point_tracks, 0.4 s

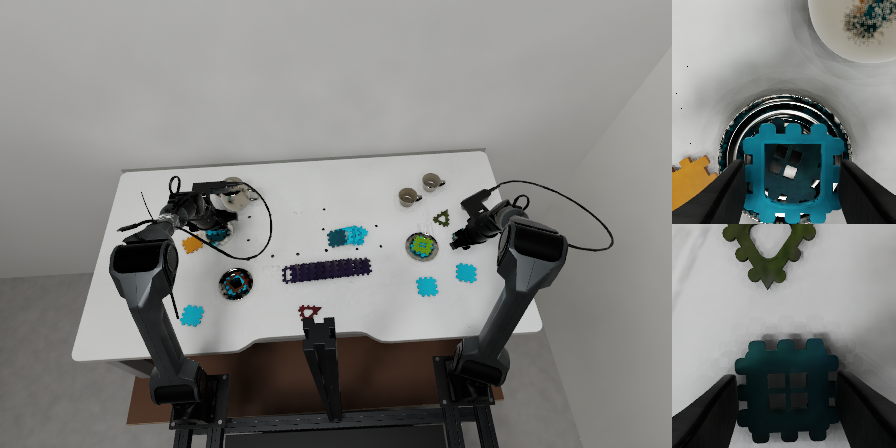R 364 36 1140, -15 22 96, 86 -44 23, 52. L -345 4 1144, 0 25 97, 100 -8 2, 51. Camera 1024, -2 -52 -86
0: (486.1, 227.8, 1.025)
1: (454.5, 242.5, 1.132)
2: (474.6, 231.0, 1.149)
10: (200.7, 213.9, 1.028)
11: (227.1, 224.4, 1.145)
12: (201.9, 226.3, 1.144)

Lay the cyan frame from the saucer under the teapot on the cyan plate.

0: (486.1, 229.0, 1.029)
1: (452.5, 244.5, 1.135)
2: (477.1, 230.9, 1.155)
10: (200.8, 213.9, 1.028)
11: (225.7, 224.5, 1.145)
12: (203.3, 226.2, 1.144)
